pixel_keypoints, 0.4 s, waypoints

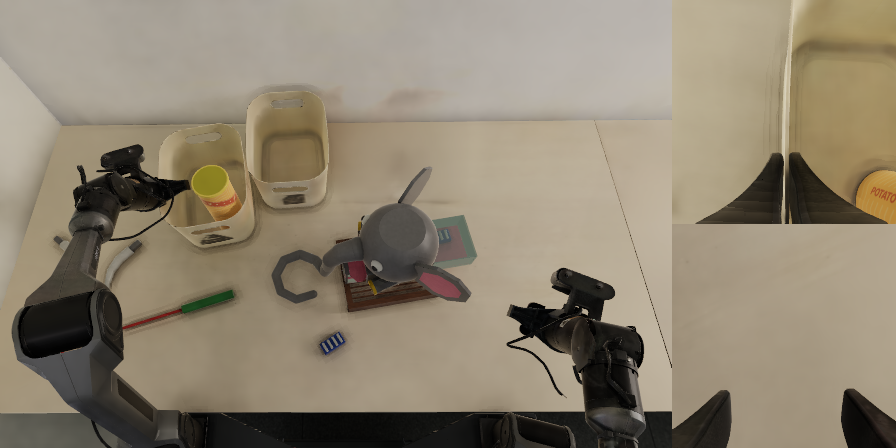R 362 175 745, 15 12 98, 92 36 -19, 57. L -362 -62 899, 0 -6 100, 97 -24 -2, 2. Camera 915, -1 -42 -91

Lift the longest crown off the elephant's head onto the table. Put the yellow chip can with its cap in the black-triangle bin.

R735665500689639499730664501 L300455504331455503324457503
